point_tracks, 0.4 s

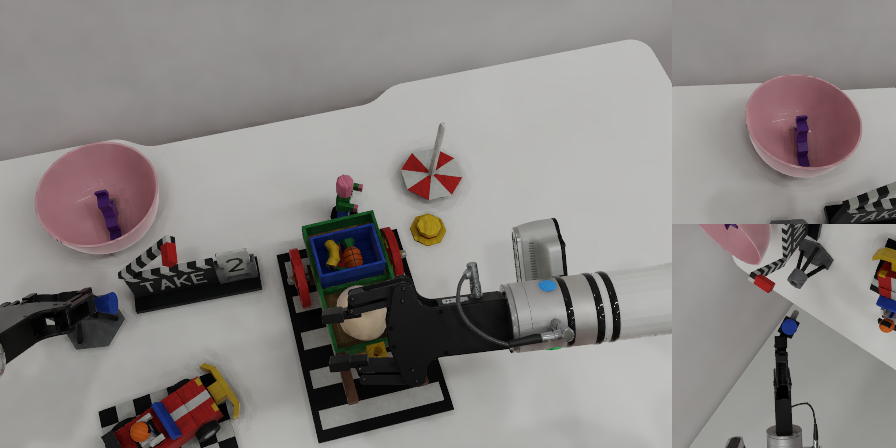R 6 96 580, -99 13 8, 14 97 19, 36. L -274 78 674, 9 -19 98, 99 -11 -11, 50. Camera 804, 0 -46 -89
0: (486.9, 321.4, 0.570)
1: (338.4, 307.1, 0.574)
2: (348.0, 370.0, 0.585)
10: (-17.1, 348.9, 0.557)
11: (89.7, 299.9, 0.670)
12: (21.7, 306.9, 0.678)

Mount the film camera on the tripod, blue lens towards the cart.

0: (486.7, 321.5, 0.570)
1: (338.1, 307.0, 0.574)
2: (347.8, 370.3, 0.585)
10: (-12.6, 318.6, 0.577)
11: (64.4, 287.1, 0.696)
12: (35.0, 289.8, 0.697)
